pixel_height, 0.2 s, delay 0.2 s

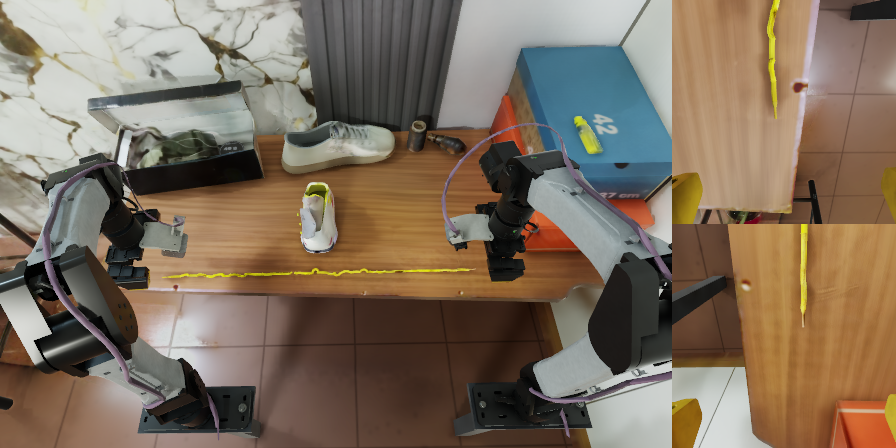R 285 728 365, 2 100 -3, 0 3 100, 93. L -393 730 358, 0 100 -3, 7 -3 -100, 94. Camera 844, -2 86 51, 100 3 0

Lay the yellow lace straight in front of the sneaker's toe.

R490249121503500502501 L148257118501501500501
